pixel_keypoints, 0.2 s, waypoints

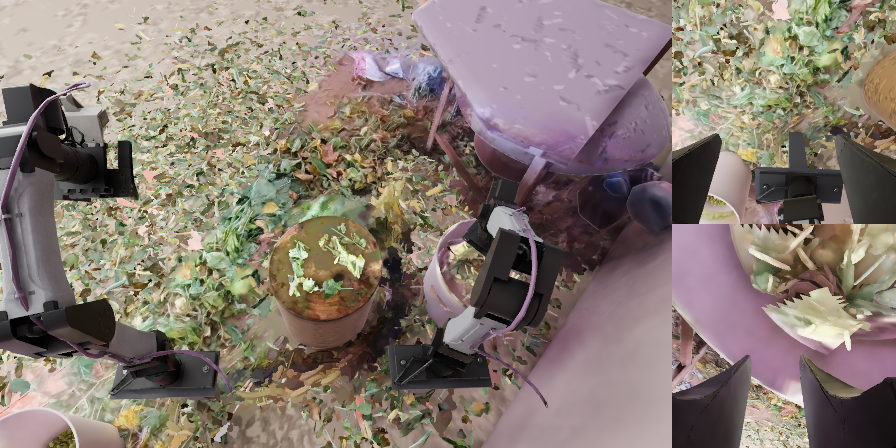R 374 33 1019, 31 30 90, -67 74 -2, 36. L -433 -58 739, -5 1 100, 100 -4 5, 87. Camera 1218, 2 -50 -86

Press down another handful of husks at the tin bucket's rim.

R639507520640521518634530519 L237445500305453500248456500
